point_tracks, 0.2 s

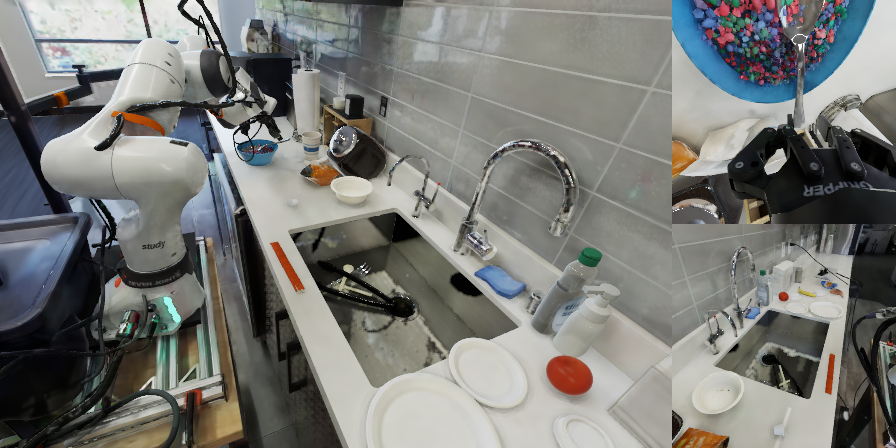R -250 -389 1438, 33 41 85, -31 -80 51, 41. Camera 787, 5 -82 -57
0: (264.6, 115.9, 1.336)
1: (280.2, 139.6, 1.422)
2: (277.2, 130.4, 1.453)

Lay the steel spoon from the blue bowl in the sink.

0: (264.3, 116.0, 1.335)
1: (279.8, 139.8, 1.421)
2: (276.8, 130.7, 1.452)
